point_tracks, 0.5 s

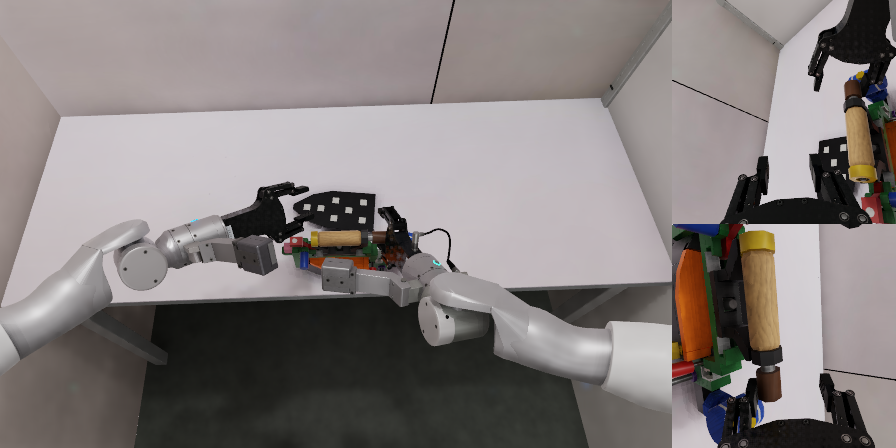R 83 9 797, -26 -42 87, -2 -90 -44, 58. L -53 -33 742, 83 -32 46, 17 92 34, 39. Camera 867, -1 -47 -88
0: (411.4, 262.9, 0.692)
1: (382.9, 248.6, 0.814)
2: (384.2, 208.8, 0.780)
10: (235.1, 228.0, 0.686)
11: (307.1, 220.6, 0.752)
12: (300.0, 186.5, 0.731)

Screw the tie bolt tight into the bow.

0: (406.0, 302.3, 0.749)
1: (380.8, 248.9, 0.839)
2: (384.6, 229.2, 0.770)
10: (234.7, 229.2, 0.688)
11: (306.7, 222.2, 0.753)
12: (299.4, 187.4, 0.733)
